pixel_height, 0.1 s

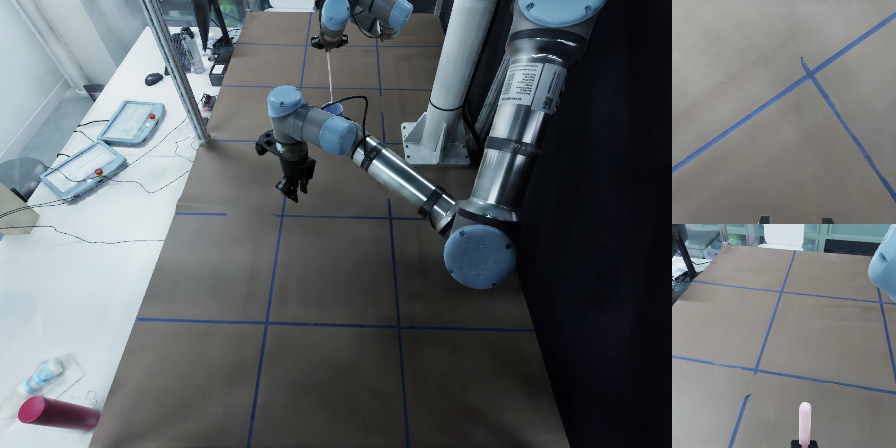R -30 666 1240, -10 71 69, 99 0 14, 6. L -107 762 635, 0 100 0, 60 0 80, 37. Camera 1032, 0 82 57, 100 0 0

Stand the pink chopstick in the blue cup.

R328048374504500501494 L299194270500500500499
